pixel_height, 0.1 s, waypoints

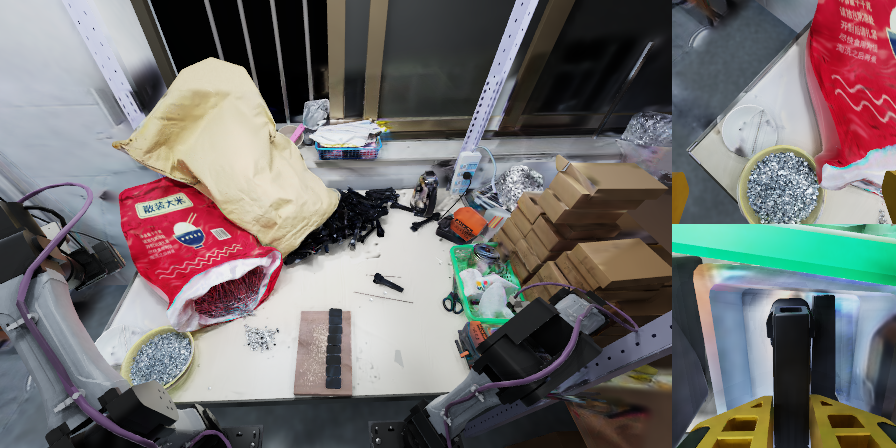R 470 760 284, -3 99 12, 100 2 7, 13. L -502 472 312, -42 79 45, 72 0 69, 93. Camera 827, -1 72 69, 100 1 0

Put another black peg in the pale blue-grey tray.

R516350054499500501487 L082277355500501500500
